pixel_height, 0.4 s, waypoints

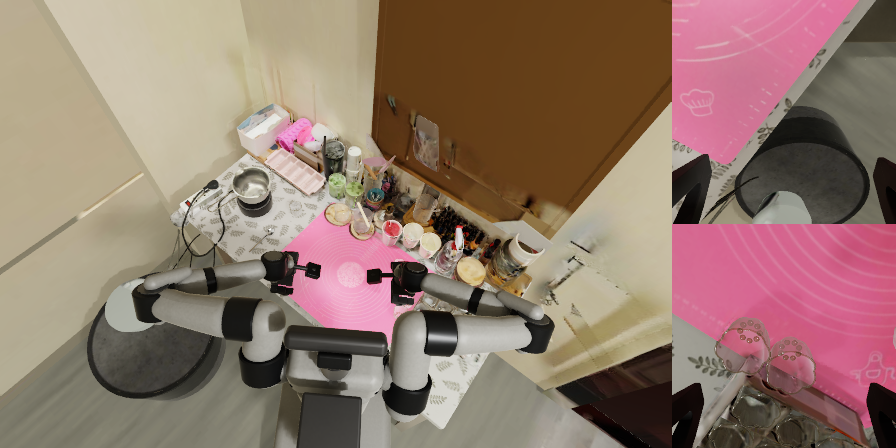R 209 1171 476, -1 100 -1, 6 1 100, 89. L -145 1161 505, 1 100 1, -10 1 -100, 89. Camera 1305, 1 85 52, 100 -1 0

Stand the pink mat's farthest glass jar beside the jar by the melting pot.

R405295140500500500500 L301278139499511497486
